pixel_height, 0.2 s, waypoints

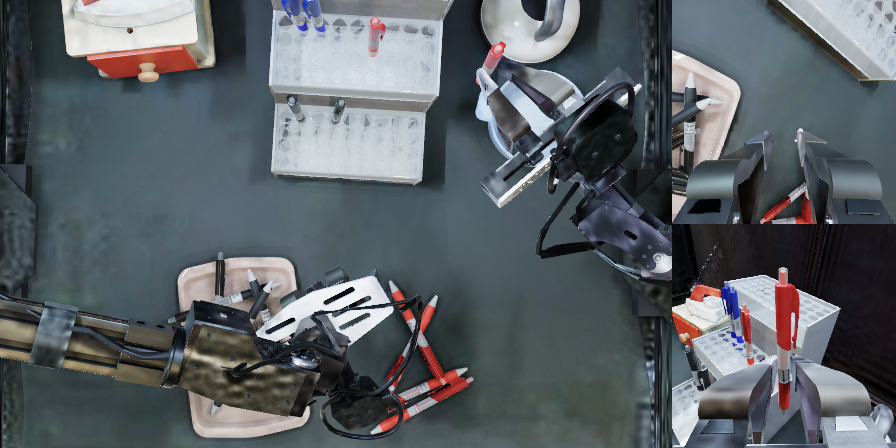R 148 593 150, -61 19 77, 76 -12 63, 9. L 0 752 -50, 14 95 28, 85 -26 46, 19. Camera 852, 1 100 2, 100 -1 0

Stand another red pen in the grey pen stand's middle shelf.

R488065260509495501491 L333291103499501500499
